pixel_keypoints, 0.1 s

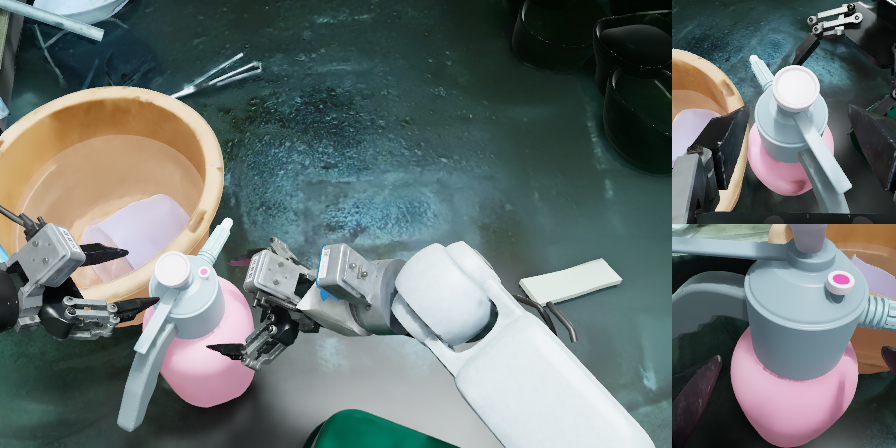R -134 92 1001, -81 8 58, 19 -90 39, 101. L -205 55 899, 64 -10 76, 58 71 -39, 64. Camera 1179, 0 -49 -87

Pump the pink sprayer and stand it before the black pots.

R457615514364696513390551513 L212603515334615515295533513
